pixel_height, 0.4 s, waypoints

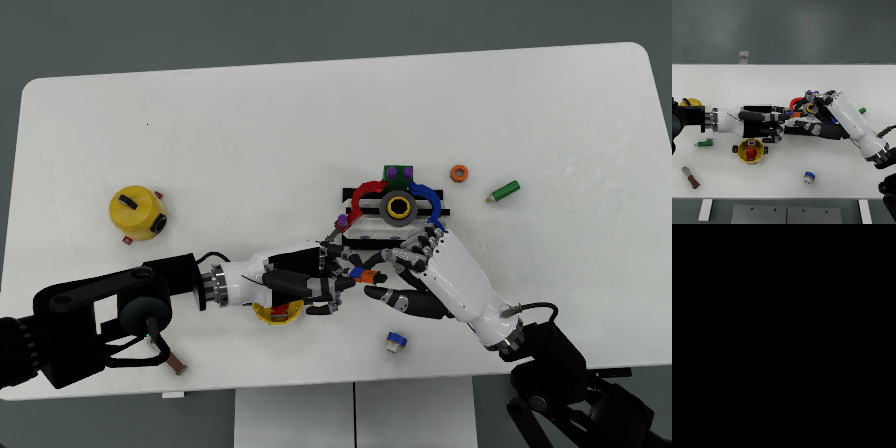R 36 684 149, -99 0 -11, -8 -67 74, 24, tips -42 127 187, -45 171 205, -49 122 151, -69 128 142, -89 134 133. L 24 695 154, 86 -50 -10, 44 63 64, 17, tips 37 101 197, 41 155 210, 44 111 155, 65 115 148, 87 119 142. Camera 959, 0 95 30, 100 0 0

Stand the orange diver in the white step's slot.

R426272275494505495506t500501500i500499500m500500500r500500500l500500500 L356276265500500500483i500500500
